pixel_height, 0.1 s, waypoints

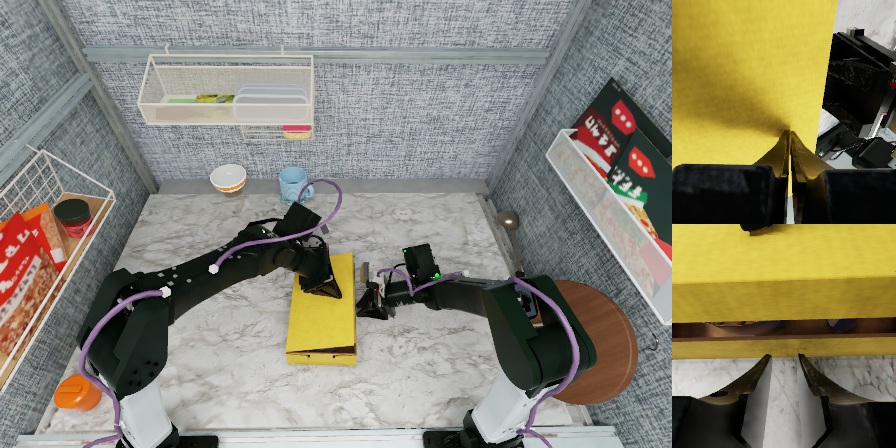R 70 756 372, -90 43 3, 4 1 100, 21. L 13 670 372, 61 78 15, 79 -62 -1, 0. Camera 806, 1 76 65, 100 -1 0

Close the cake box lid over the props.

R360309050501501500499 L336291133501499500500
